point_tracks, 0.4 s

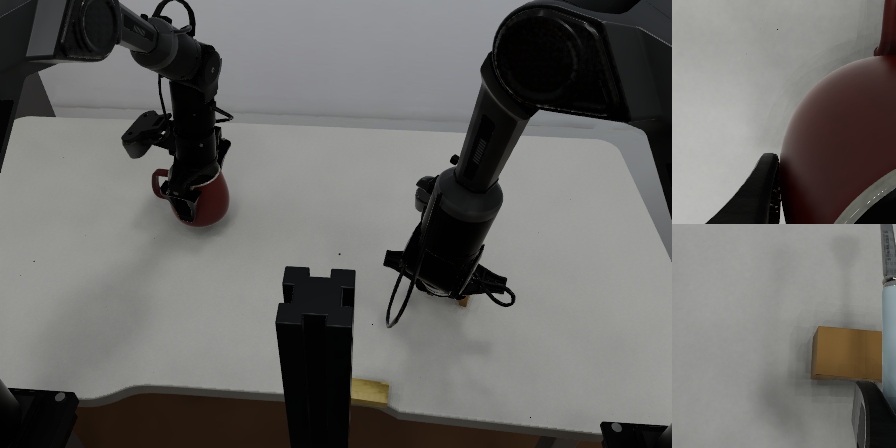R 145 69 760, 21 17 96, 95 22 -24, 12. L -212 -47 889, -10 70 71, 24 -68 70, 91. Camera 653, 0 -72 -70
0: (443.1, 267.3, 0.644)
1: (433.6, 273.2, 0.764)
2: (457.4, 278.9, 0.756)
10: (193.4, 130.5, 0.804)
11: (213.0, 171.7, 0.928)
12: (184.2, 217.4, 0.851)

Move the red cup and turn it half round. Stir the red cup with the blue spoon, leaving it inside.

0: (444.0, 264.9, 0.644)
1: (438.0, 272.9, 0.762)
2: (453.0, 276.7, 0.757)
10: (194.7, 129.8, 0.804)
11: (210.1, 178.5, 0.914)
12: (190.6, 207.2, 0.865)
